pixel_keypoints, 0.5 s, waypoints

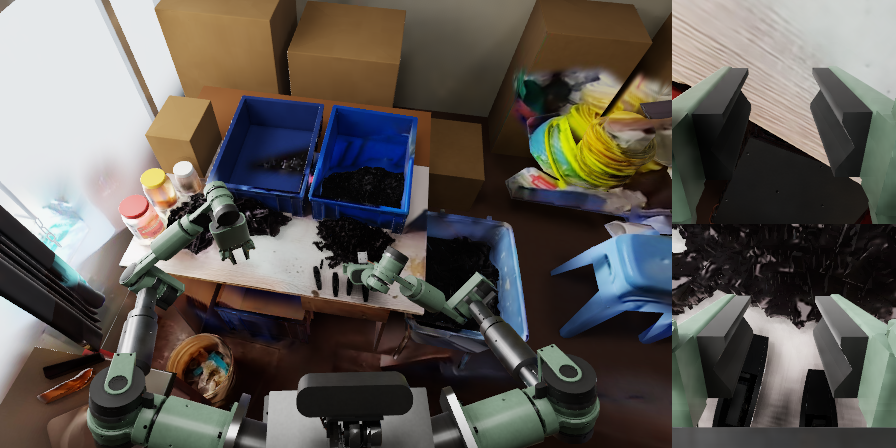R 71 135 1286, -9 -3 100, 99 -5 9, 32. L -304 105 1266, -2 56 83, 90 -35 26, 30. Camera 1188, 1 -56 -83

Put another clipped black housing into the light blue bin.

R486594487472578485491573487 L397519501414545501396555500
